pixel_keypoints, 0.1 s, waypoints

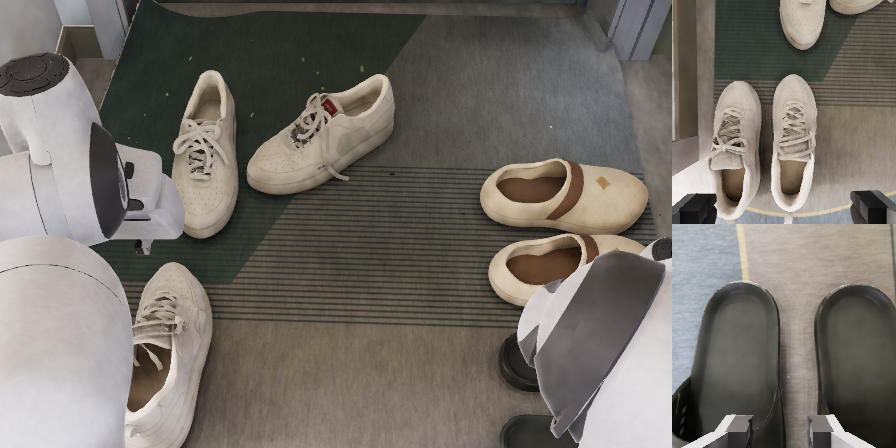R 345 209 1085, -5 61 79, 6 -79 61, 30. L -271 25 977, 0 56 83, 100 0 0, 76. Camera 1133, 0 -57 -82

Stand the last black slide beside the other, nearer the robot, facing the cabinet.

R798629477772750468763656491 L244438501312531500227530500
